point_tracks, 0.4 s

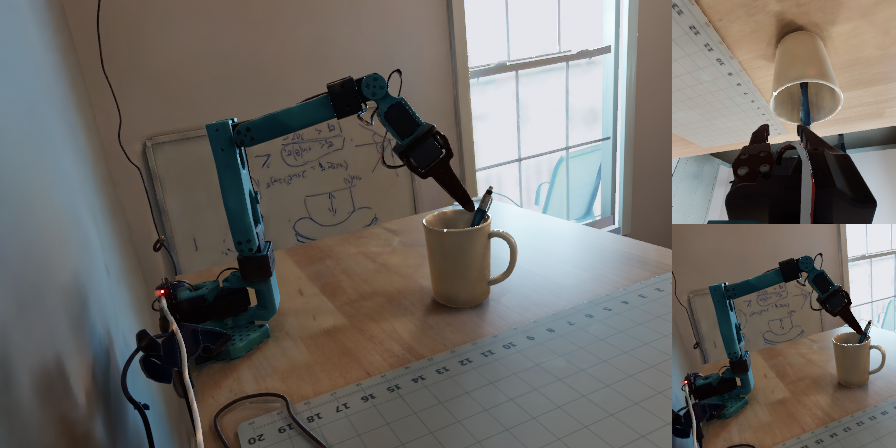R 137 -29 519, 65 72 23, -2 -29 96, 28. Camera 274, -14 -95 -29
0: (392.7, 112.4, 0.491)
1: (466.5, 202.8, 0.496)
2: (454.7, 192.5, 0.542)

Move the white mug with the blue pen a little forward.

0: (405.3, 106.5, 0.482)
1: (466.7, 208.2, 0.489)
2: (455.6, 197.0, 0.535)
